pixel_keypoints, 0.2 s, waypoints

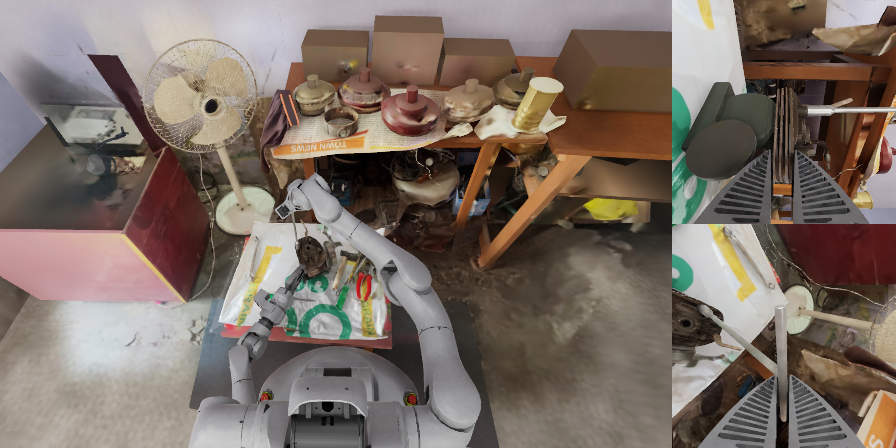R -146 -92 1217, -23 -3 97, -61 -78 -17, 10. L -137 184 1350, 47 -70 54, -3 -62 -78, 23. Camera 1290, -3 -63 -78

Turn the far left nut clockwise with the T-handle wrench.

R464461500462468500458461501 L450605500466566507467570493
